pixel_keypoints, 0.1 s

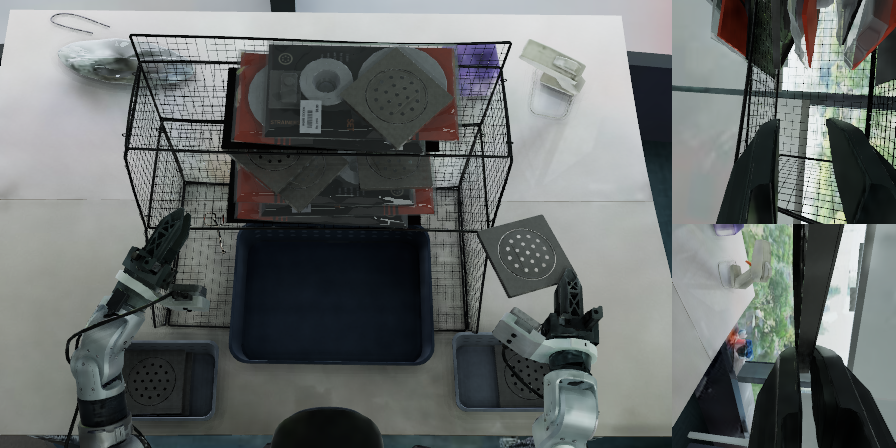R 300 72 912, 15 -83 53, 9 -53 -85, 9. L -205 -7 936, 51 -85 16, 5 22 97, 25. Camera 1147, 1 -39 -92

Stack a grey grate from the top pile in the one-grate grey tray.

R729736524731619522737607531 L310583505362471501353461495
